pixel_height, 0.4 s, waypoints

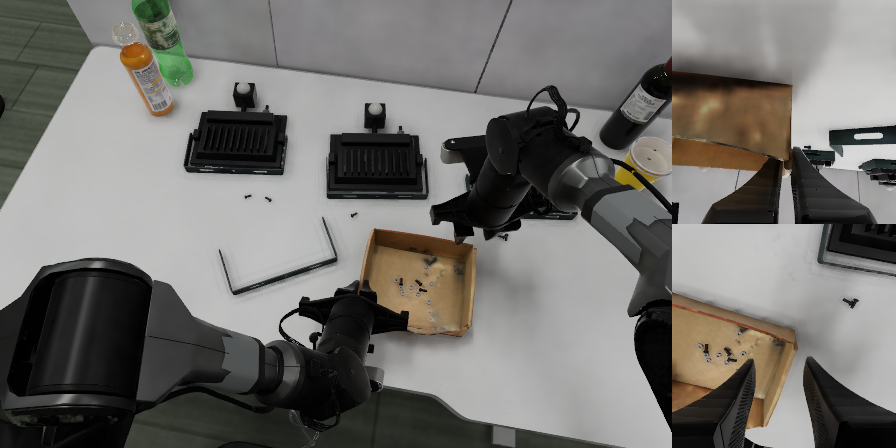R 196 599 294, 1 100 1, 99 -1 10, 35. L 35 655 224, 18 68 71, -98 8 17, 6. Camera 705, 0 89 45, 100 0 0

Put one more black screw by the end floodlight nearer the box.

R423273046500462500501 L360291051500500500496
